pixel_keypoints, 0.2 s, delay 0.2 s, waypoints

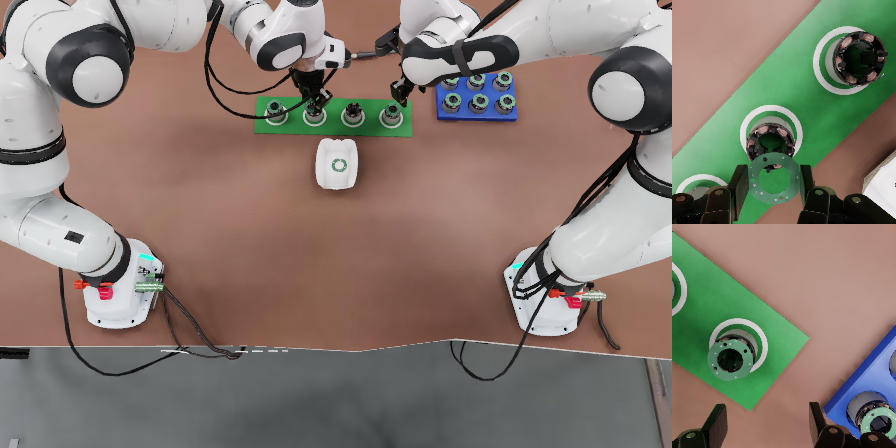R 204 -339 1195, 8 34 94, 78 -61 16, 64. L -66 -326 1216, 1 35 94, 69 68 -26, 39. Camera 1142, 1 -31 -95

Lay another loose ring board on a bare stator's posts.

R579265501562324500589296501 L476276507484326509472310506
